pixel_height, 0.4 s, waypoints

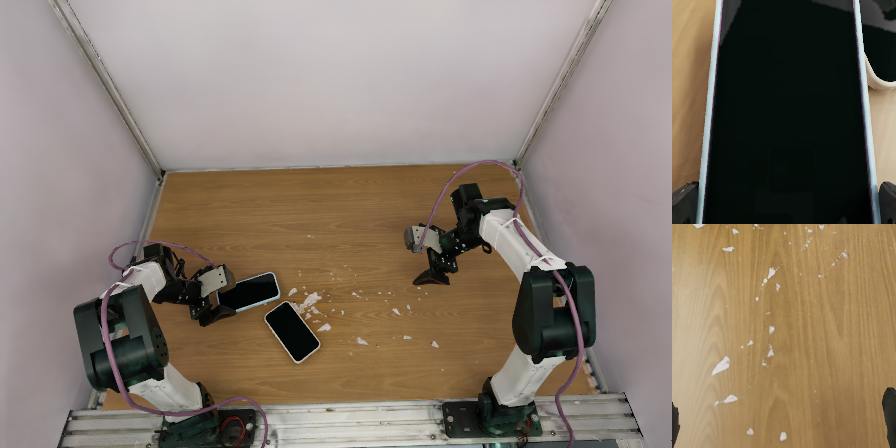R 174 820 447, -64 77 -3, -3 1 100, 89. L -284 901 398, 60 77 20, 35 -3 -94, 76. Camera 952, -1 82 57, 100 2 0

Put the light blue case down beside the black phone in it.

R413264131 L289281089500521501460
